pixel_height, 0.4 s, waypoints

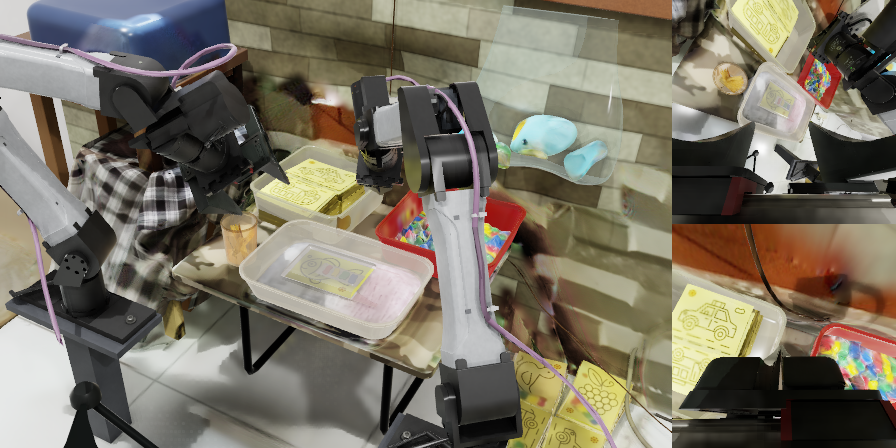R 90 656 1116, 14 66 74, 98 1 -19, 0. L -107 541 903, 47 63 62, 80 -60 0, 86. Camera 721, 1 55 83, 100 -1 0

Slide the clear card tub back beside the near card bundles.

R383188066500502499500 L258191180500500500501
